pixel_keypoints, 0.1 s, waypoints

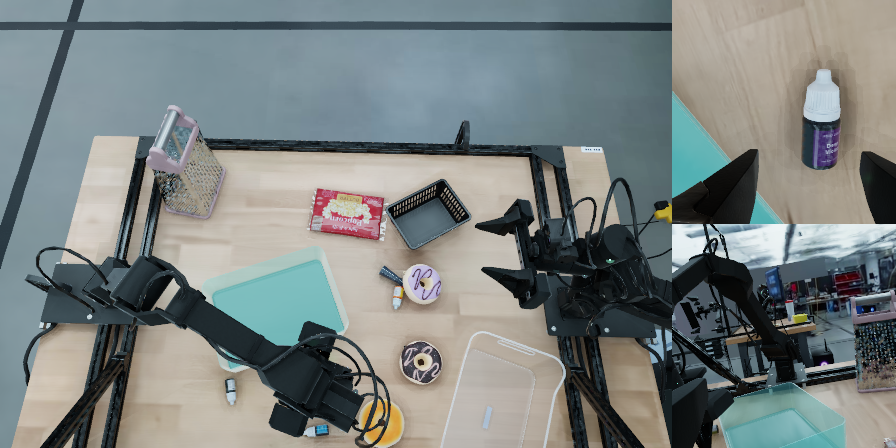R 250 40 853, -98 -12 -14, 3 -84 55, 80. L -55 281 948, 3 22 97, -33 92 -20, 41. Camera 1024, 0 -42 -91

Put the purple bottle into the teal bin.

R713548500 L465733522467748520477705519
